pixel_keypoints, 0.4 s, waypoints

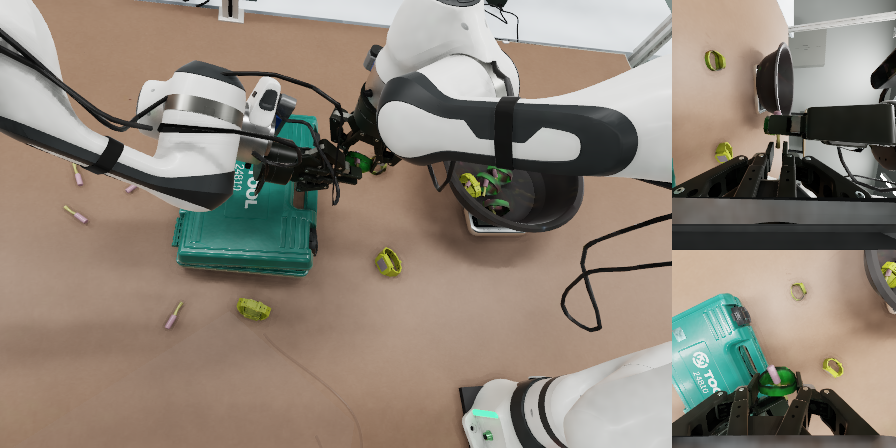R 41 -113 789, -19 43 88, 92 39 2, 51. L 29 -84 776, 92 14 38, 40 -40 -82, 16. Camera 851, 20 -42 -89

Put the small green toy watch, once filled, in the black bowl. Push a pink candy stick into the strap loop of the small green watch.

R542341500515401500531411500 L452408503523418499512437507
